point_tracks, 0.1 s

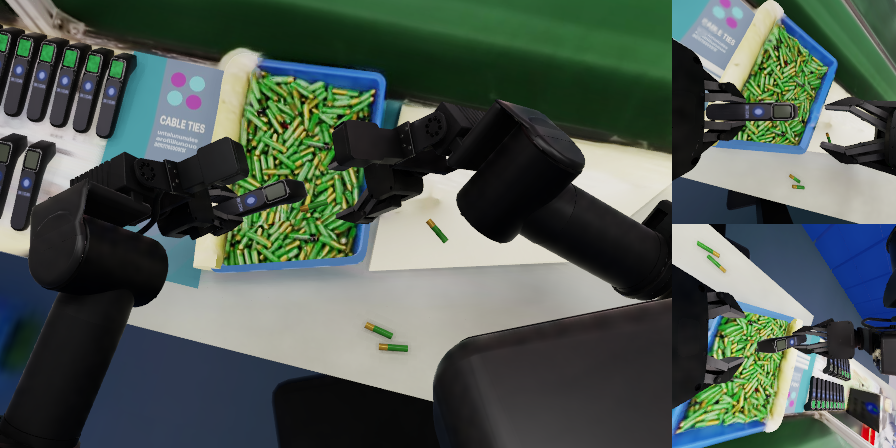R 9 -46 832, -64 26 73, -15 -96 22, 64. L -154 -20 853, 43 9 90, 28 93 -22, 29. Camera 941, 0 -23 -97
0: (404.8, 161.6, 0.744)
1: (347.0, 220.0, 0.822)
2: (337.8, 162.4, 0.841)
10: (170.0, 199.5, 0.745)
11: (231.7, 226.3, 0.847)
12: (223.5, 194.0, 0.858)

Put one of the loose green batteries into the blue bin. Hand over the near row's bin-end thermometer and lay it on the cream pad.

0: (428.3, 152.1, 0.729)
1: (363.3, 213.7, 0.801)
2: (352.4, 154.6, 0.819)
10: (195.3, 196.0, 0.745)
11: (251.7, 215.5, 0.850)
12: (249.2, 202.1, 0.854)
